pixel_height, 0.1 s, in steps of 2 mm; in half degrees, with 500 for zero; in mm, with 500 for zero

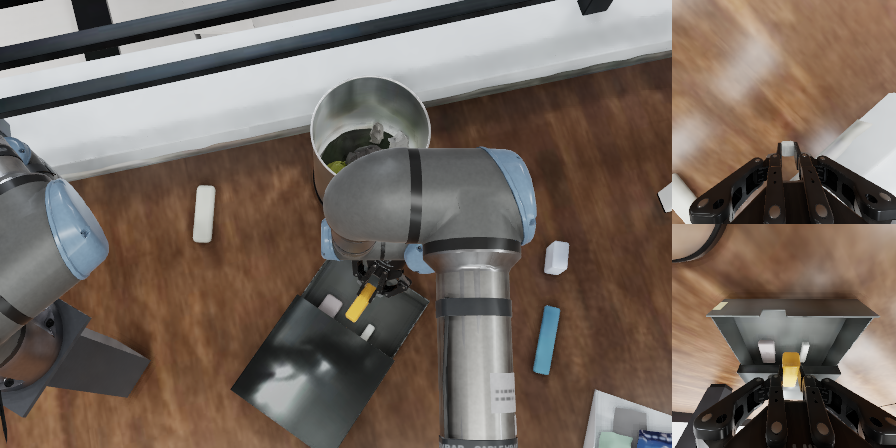R 65 1487 272, -34 80 -49, 82 0 -57, 26. L -591 1521 471, 0 100 0, -85 0 52, 21. Camera 1597, 0 96 27, 100 0 0

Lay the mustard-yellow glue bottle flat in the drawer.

R368296044500500500475 L069207038500500500479
